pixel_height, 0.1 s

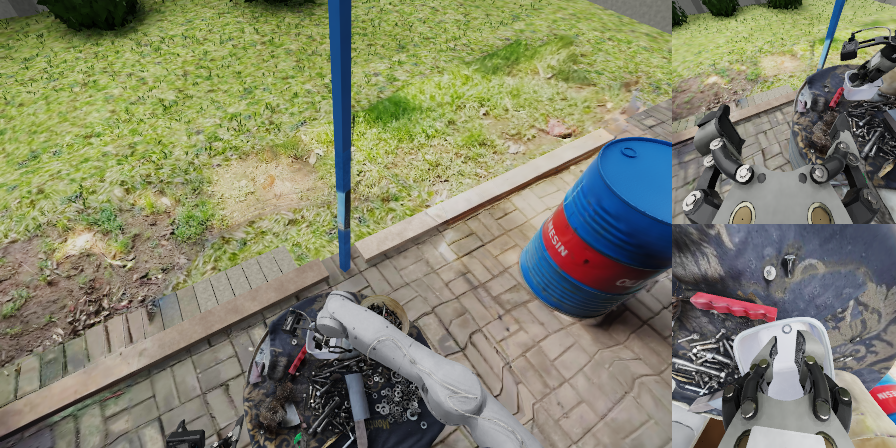R -50 1070 372, -23 97 7, 31 0 95, 24. L -286 922 136, -10 28 96, 99 0 10, 121. Camera 1115, 0 79 61, 100 0 0

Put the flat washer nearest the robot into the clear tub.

R320339052500500500499
